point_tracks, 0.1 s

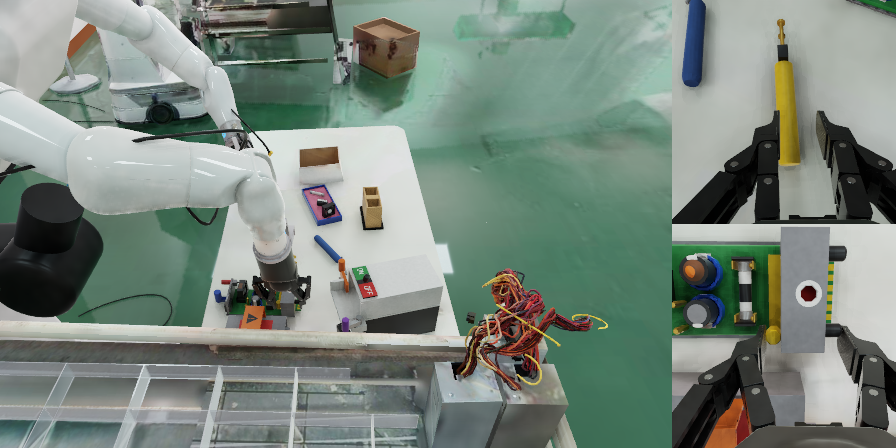R -107 179 1095, 5 58 82, 100 -1 -5, 54. L -170 12 1292, 38 92 -10, -88 33 -35, 27. Camera 876, -1 -77 -64
0: (280.7, 278.1, 0.997)
1: (271.5, 304.3, 1.097)
2: (304.6, 304.4, 1.093)
10: (254.4, 186.7, 1.304)
11: (262.7, 231.4, 1.284)
12: (279.4, 225.4, 1.300)

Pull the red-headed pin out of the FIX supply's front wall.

0: (280.6, 278.1, 0.997)
1: (274.3, 304.3, 1.097)
2: (301.8, 304.4, 1.094)
10: (248.8, 189.6, 1.276)
11: (254.7, 235.8, 1.256)
12: (272.0, 230.4, 1.267)
